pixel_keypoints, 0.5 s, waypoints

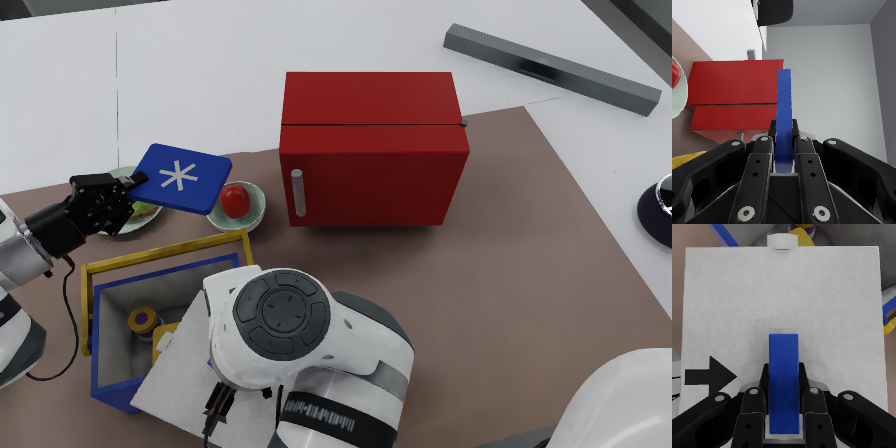R -143 204 611, -31 41 86, 38 -78 51, 23. L -317 -67 698, 73 -56 40, 4 -55 -83, 15. Camera 834, 0 -55 -83

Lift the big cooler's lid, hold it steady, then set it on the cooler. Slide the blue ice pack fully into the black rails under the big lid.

R422653504407674523417658501 L208589428284511437289521420
